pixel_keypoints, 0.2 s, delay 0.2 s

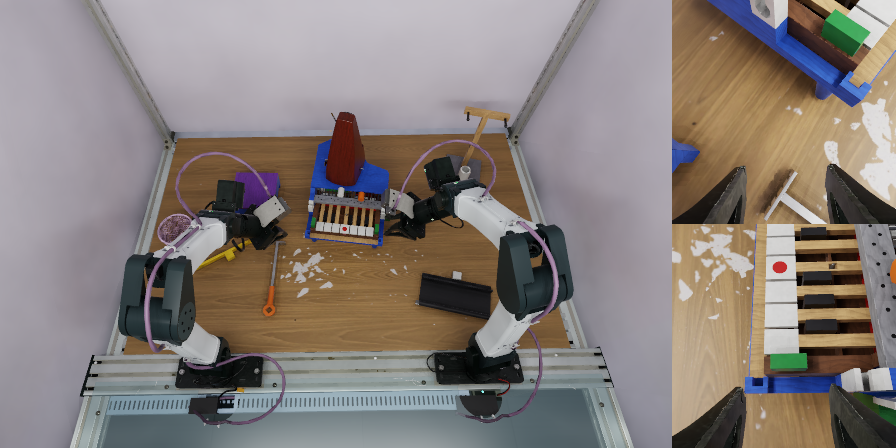R 137 2 975, -69 29 66, 13 -85 51, 44. L -152 12 1008, 56 6 83, 55 72 -42, 41. Camera 968, -1 -50 -87

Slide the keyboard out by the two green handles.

R593479500552515502553488498 L417477503458513478455480488
